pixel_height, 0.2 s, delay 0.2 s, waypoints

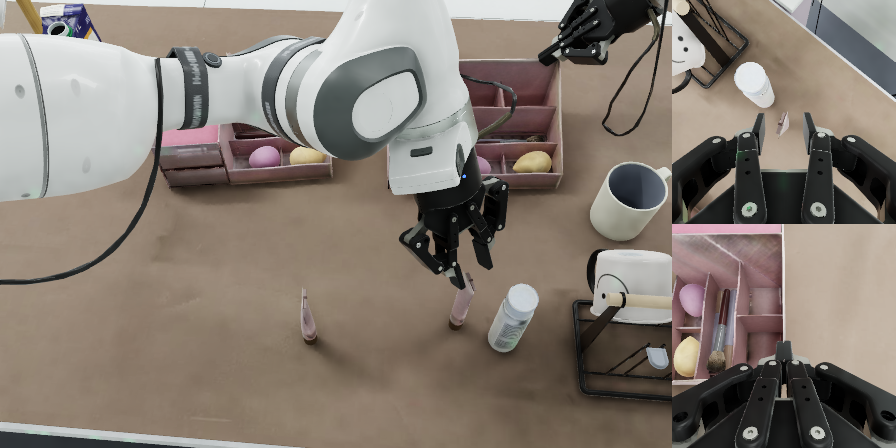R 294 745 721, -64 77 2, 3 0 100, 3. L 129 693 340, 28 87 -40, -82 0 -58, 40. Camera 863, -3 86 50, 100 4 0

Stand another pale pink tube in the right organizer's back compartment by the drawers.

R549057118500501500497 L467280138500500500499
